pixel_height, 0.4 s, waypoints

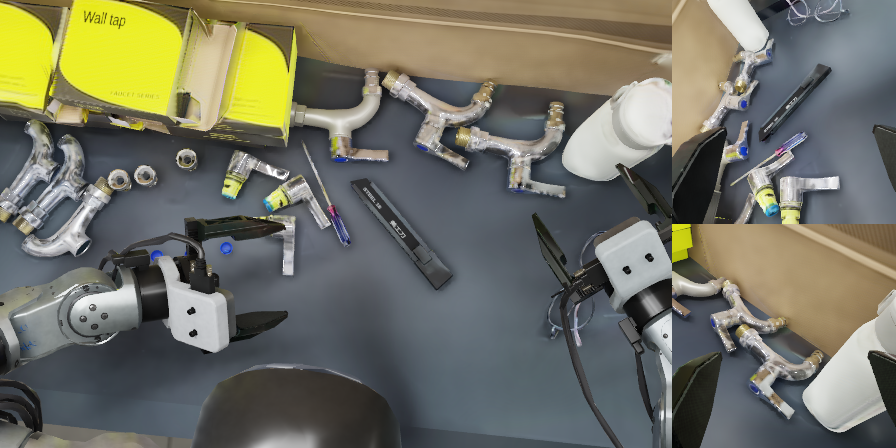R 228 807 148, -41 33 85, 85 -20 48, 82. L -57 823 81, 91 37 18, -1 46 -89, 82. Camera 943, 0 99 15, 100 0 0

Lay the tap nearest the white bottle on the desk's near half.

R560220099480507497500 L275274120500500500500
